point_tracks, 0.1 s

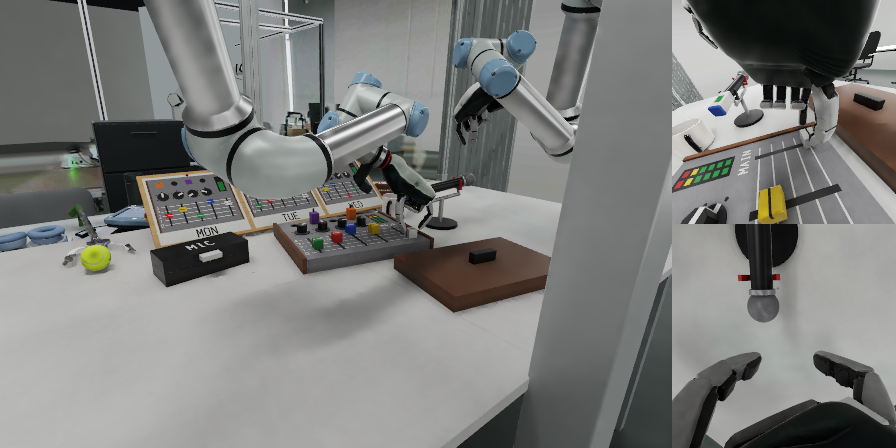R 462 -280 1250, 20 92 34, -18 -30 94, 46, tips 29 101 208, 30 160 208, 11 102 144, -14 105 142, -31 108 141. L 216 9 1033, 0 95 31, 92 -12 37, 44, tips -31 94 213, -33 150 214, -14 98 148, 10 103 143, 26 109 141. Camera 398, 0 -95 -31
0: (466.4, 107.6, 1.210)
1: (474.2, 144.1, 1.219)
2: (464.2, 142.3, 1.281)
3: (0.029, 0.101, 0.208)
4: (0.030, 0.160, 0.208)
5: (0.011, 0.102, 0.144)
6: (-0.014, 0.105, 0.142)
7: (-0.031, 0.108, 0.141)
10: (414.4, 186.1, 0.996)
11: (420.6, 225.8, 1.045)
12: (401.8, 228.5, 1.022)
13: (-0.031, 0.094, 0.213)
14: (-0.033, 0.150, 0.214)
15: (-0.014, 0.098, 0.148)
16: (0.010, 0.103, 0.143)
17: (0.026, 0.109, 0.141)

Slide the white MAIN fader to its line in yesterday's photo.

0: (466.3, 107.6, 1.210)
1: (474.7, 144.2, 1.216)
2: (463.6, 142.2, 1.285)
3: (0.029, 0.101, 0.207)
10: (413.8, 189.5, 0.999)
11: (421.1, 228.9, 1.049)
12: (400.2, 231.9, 1.023)
13: (-0.030, 0.094, 0.213)
14: (-0.033, 0.149, 0.214)
